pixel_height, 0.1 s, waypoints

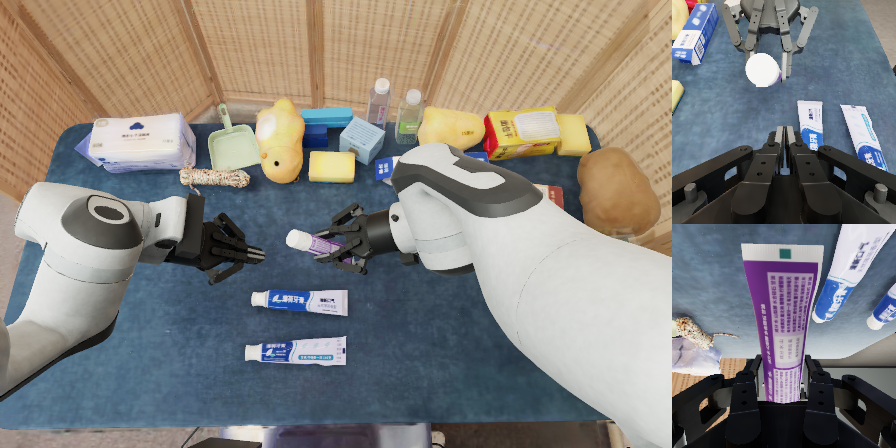R -17 696 238, -84 54 -3, 3 0 -100, 34. L -142 666 210, 75 66 2, 5 -2 -100, 3. Camera 837, 1 93 38, 100 -1 0

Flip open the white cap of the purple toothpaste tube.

R324246141500500498466 L262244178503501485497
